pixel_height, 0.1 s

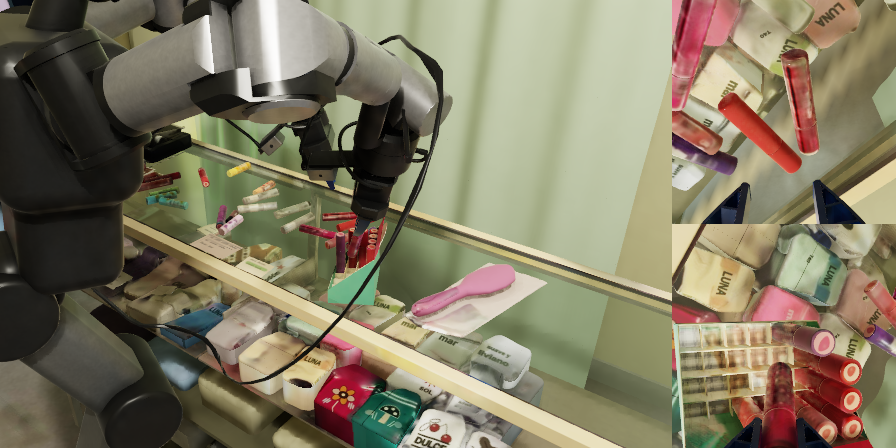R 37 517 935, -20 91 36, 16 -34 93, 16. L -10 548 1190, 32 95 -3, 3 2 100, 29. Camera 648, 0 48 88, 100 1 0

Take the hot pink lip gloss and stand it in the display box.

R359230123500500500484 L333183092501497503501
